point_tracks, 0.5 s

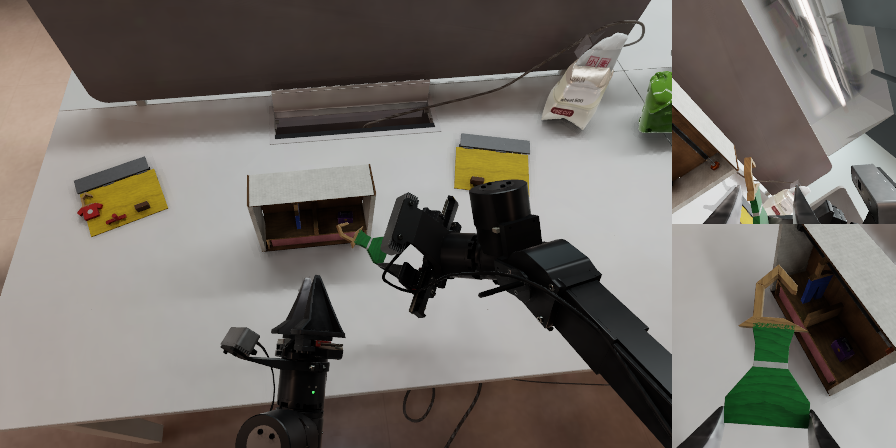R 79 41 626, -71 0 71, 38 -85 38, 43. L -31 82 554, 7 -96 26, 47 -20 -86, 26. Camera 748, 0 -51 -86
0: (466.6, 256.1, 0.541)
1: (383.3, 271.1, 0.614)
2: (397.5, 233.4, 0.638)
10: (302.8, 386.9, 0.522)
11: (319.5, 286.6, 0.534)
12: (304.2, 289.2, 0.574)

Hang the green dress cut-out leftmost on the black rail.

0: (431.4, 256.6, 0.507)
1: (342.3, 279.2, 0.563)
2: (345.1, 240.7, 0.576)
10: (302.8, 387.0, 0.522)
11: (319.7, 286.7, 0.533)
12: (304.1, 289.3, 0.574)
